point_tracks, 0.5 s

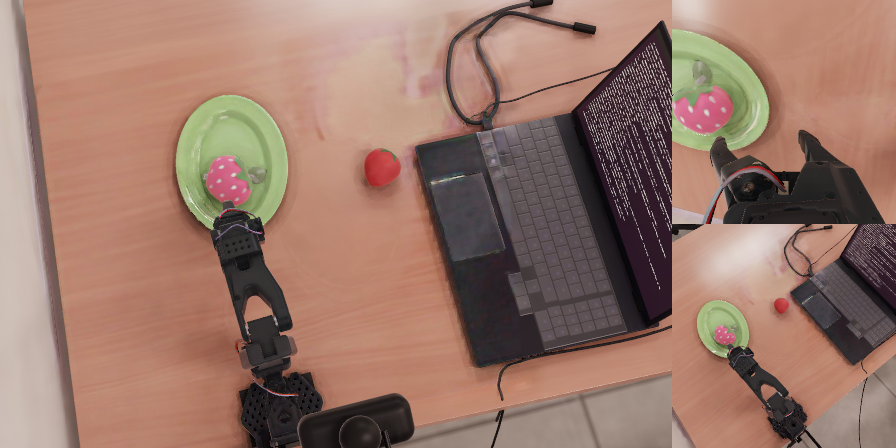R -136 28 1452, -7 14 99, 20 97 -12, 64. Camera 1423, 0 -36 -93
0: (234.1, 232.8, 1.334)
1: (230.1, 214.7, 1.457)
2: (241.6, 274.6, 1.447)

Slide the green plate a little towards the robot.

0: (229.7, 204.4, 1.346)
1: (232.1, 209.8, 1.468)
2: (238.0, 248.7, 1.454)
